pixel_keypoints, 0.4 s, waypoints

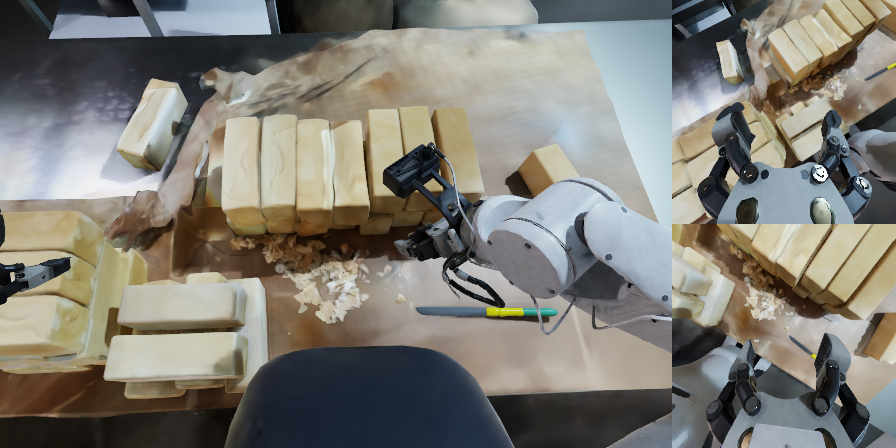R 131 8 583, -30 -2 95, 79 -56 24, 88. L -388 25 488, 37 -40 84, 88 44 -19, 98. Camera 922, 0 -39 -92

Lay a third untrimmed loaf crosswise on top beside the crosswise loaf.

done
